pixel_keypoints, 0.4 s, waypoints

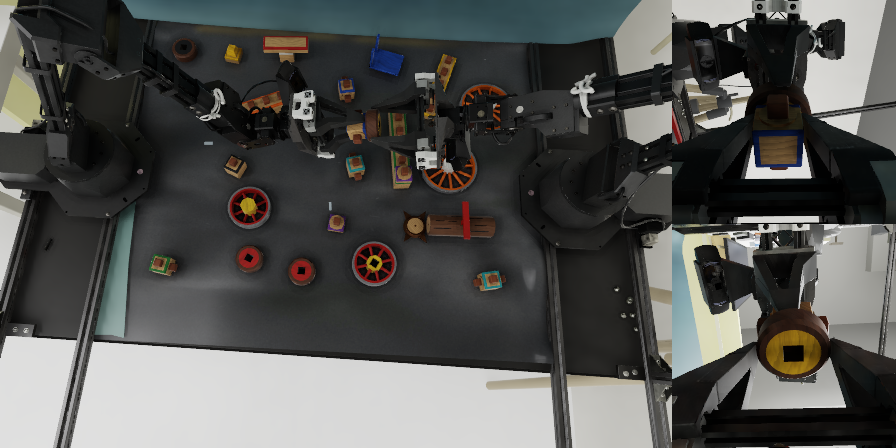R 70 -163 694, -97 2 24, -5 96 -27, 51. L 40 -166 703, 97 -2 -24, -24 -28 -93, 30. Camera 811, 1 -27 -96

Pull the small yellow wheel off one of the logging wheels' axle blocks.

R622344499546341492546365508 L443362508509350531510359491
